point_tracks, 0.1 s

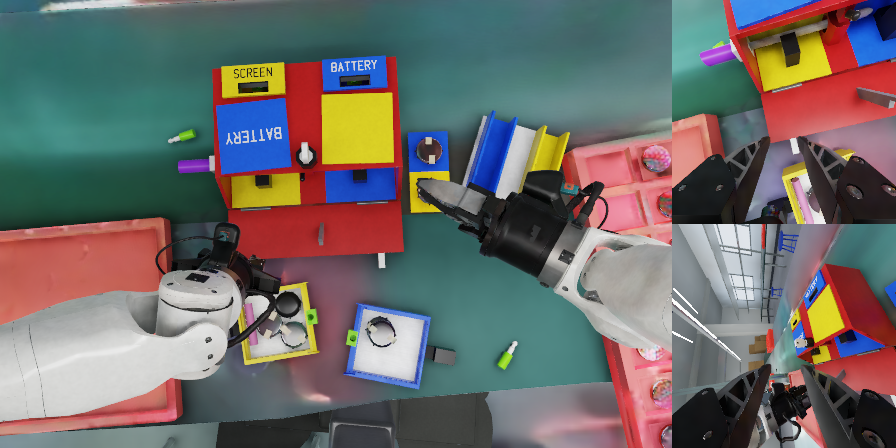R 108 -37 624, -82 -46 35, 28 22 94, 38. L -149 54 793, 4 -21 98, 98 18 0, 35. Camera 868, -5 -9 -99
0: (519.1, 239.8, 0.582)
1: (422.4, 186.6, 0.597)
2: (428.0, 199.7, 0.651)
10: (218.4, 285.3, 0.675)
11: (256.3, 262.8, 0.793)
12: (220.8, 256.1, 0.792)

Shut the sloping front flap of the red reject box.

0: (519.2, 239.8, 0.582)
1: (422.4, 186.5, 0.597)
2: (428.1, 199.7, 0.651)
10: (224.1, 294.8, 0.681)
11: (261.1, 269.2, 0.798)
12: (225.0, 265.9, 0.799)
